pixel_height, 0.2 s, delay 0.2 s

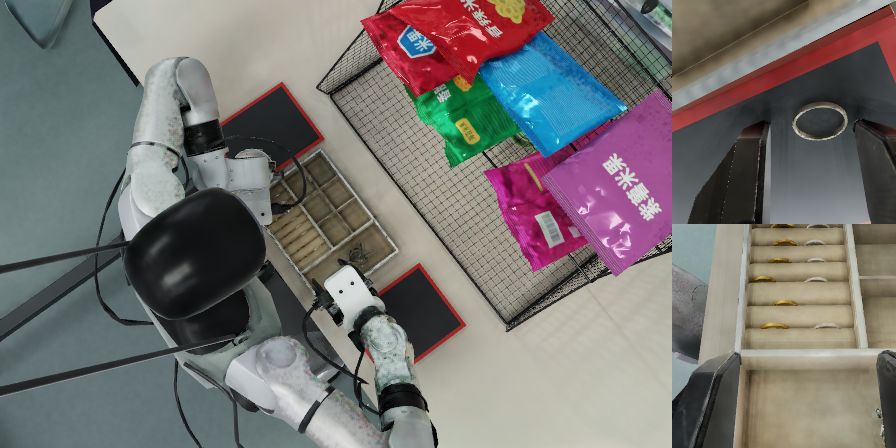R -5 1139 136, -49 56 67, 80 0 59, 45. L -132 1204 326, -5 94 32, -99 -1 -10, 26. Camera 1220, 0 98 19, 100 0 0

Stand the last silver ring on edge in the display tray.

R330276082500500500501 L254168016500499500487
